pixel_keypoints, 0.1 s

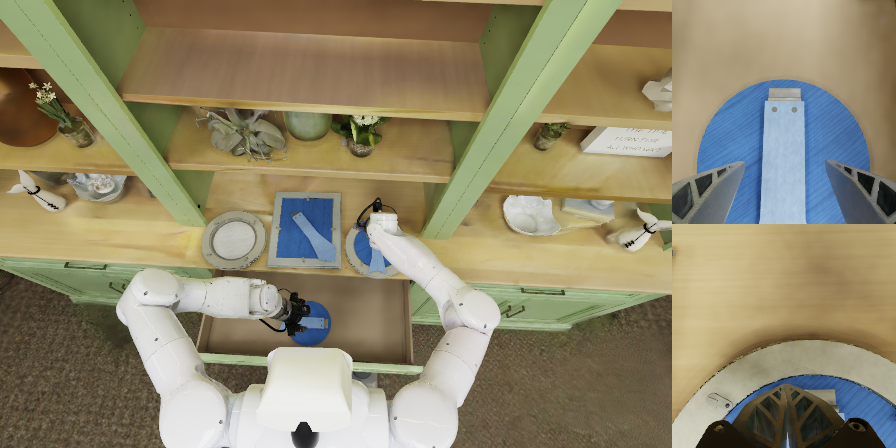R 135 11 1249, 2 -5 100, 100 5 -1, 0. L -112 348 1239, 41 43 81, -2 89 -46, 54. Camera 1353, 1 -46 -89

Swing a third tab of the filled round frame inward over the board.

R534505506528502505533503505 L452631500469660498470625502
